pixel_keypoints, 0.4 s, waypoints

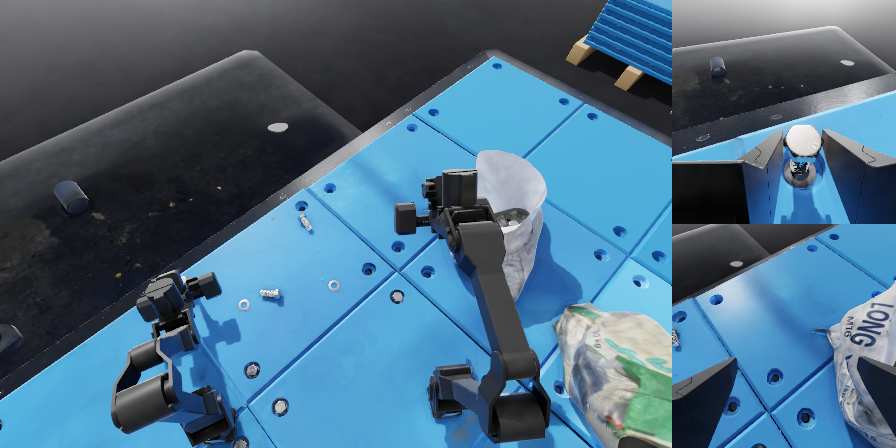R 207 -32 827, -5 -24 97, 100 -8 3, 86. L -399 150 979, -33 -38 86, 92 -34 20, 23. Camera 944, -2 -54 -84

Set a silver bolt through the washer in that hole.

R612498501 L347629508352586505344590510
